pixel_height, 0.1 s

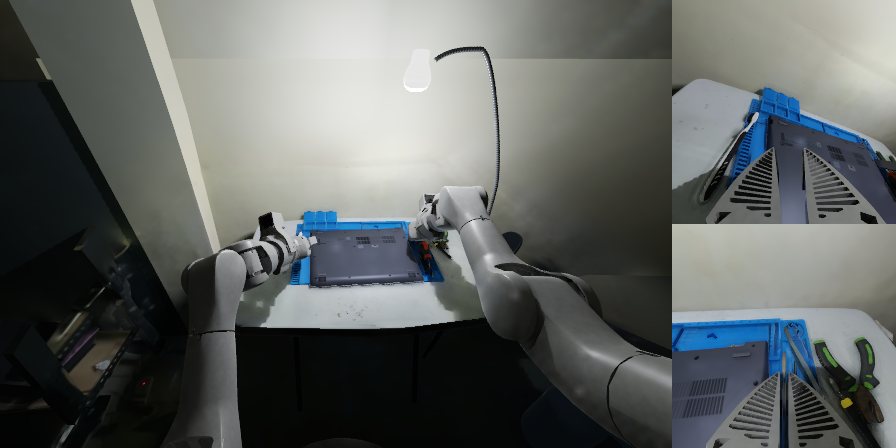R 279 605 751, 2 77 64, 100 0 -4, 7. L -82 524 627, 25 52 81, 90 -43 0, 33. Base. Camera 624, 0 59 81, 100 0 0

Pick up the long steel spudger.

R414238019500500500501 L308243100500500500501 B500500500
